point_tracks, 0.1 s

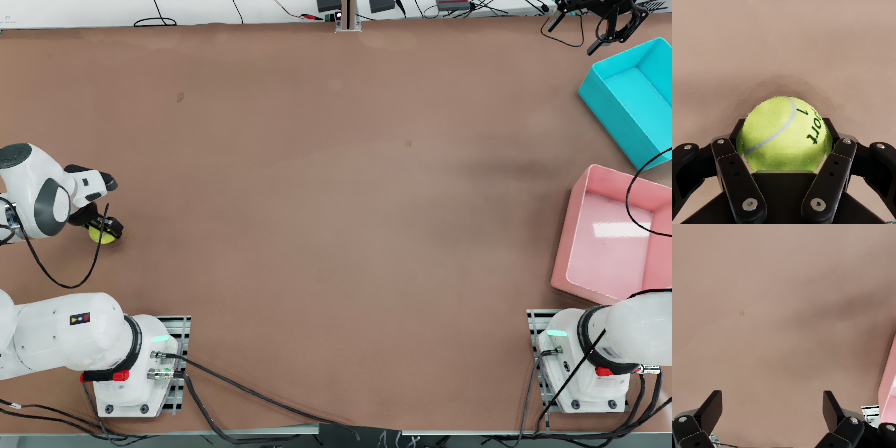R 450 -352 782, -33 50 80, 88 46 8, 88. L -606 21 1063, -1 42 91, 96 25 -10, 69. Camera 1024, -2 -33 -95
0: (624.1, -18.0, 0.686)
1: (544.7, 28.4, 0.778)
2: (591.1, 56.2, 0.787)
10: (80.7, 211.4, 0.954)
11: (121.5, 236.3, 1.058)
12: (90.9, 227.9, 1.067)

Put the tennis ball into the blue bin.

0: (606.9, -9.1, 0.702)
1: (529.0, 31.3, 0.790)
2: (571.8, 63.5, 0.800)
10: (75.8, 203.9, 0.915)
11: (111.5, 228.6, 1.021)
12: (94.1, 223.8, 1.026)
